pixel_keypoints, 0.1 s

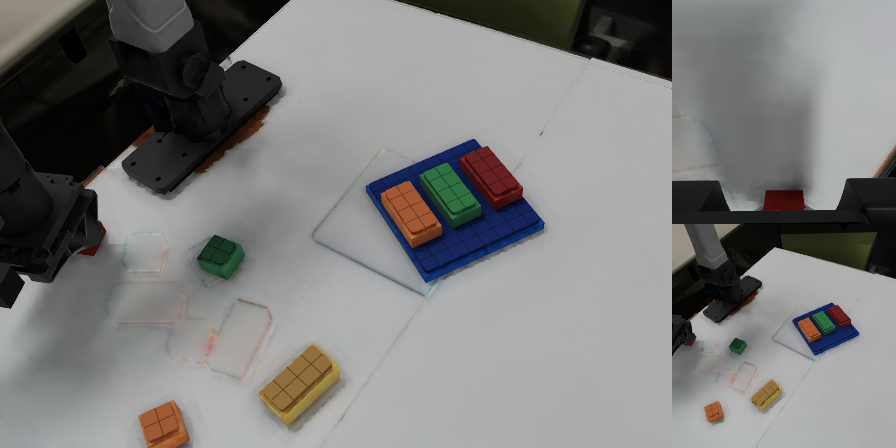R -258 8 783, 14 59 79, -96 -11 25, 28. Camera 605, -12 -61 -79

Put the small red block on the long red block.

R184362466259489471222483470
